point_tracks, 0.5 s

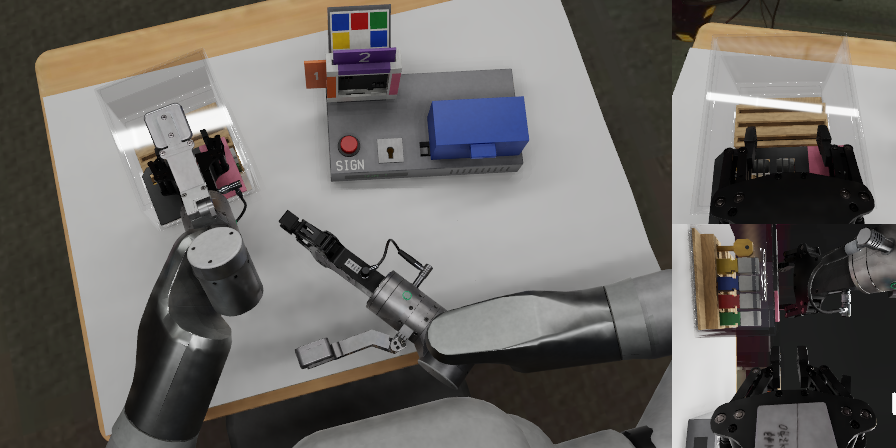R -55 1 964, -80 -58 15, 0 -25 -97, 15. L -196 -96 987, -33 -59 74, 92 -38 10, 55. Camera 1058, 0 -25 -97
0: (368.7, 281.3, 0.946)
1: (292.7, 228.1, 0.981)
2: (291.2, 221.3, 0.947)
10: (202.4, 202.2, 0.898)
11: (211.3, 138.8, 0.991)
12: (156.8, 160.4, 0.983)

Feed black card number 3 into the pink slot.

0: (356.1, 271.7, 0.953)
1: (281.1, 219.4, 0.988)
2: (279.1, 212.2, 0.953)
10: (199.6, 197.7, 0.890)
11: (214.3, 132.3, 0.984)
12: (148.8, 158.0, 0.975)
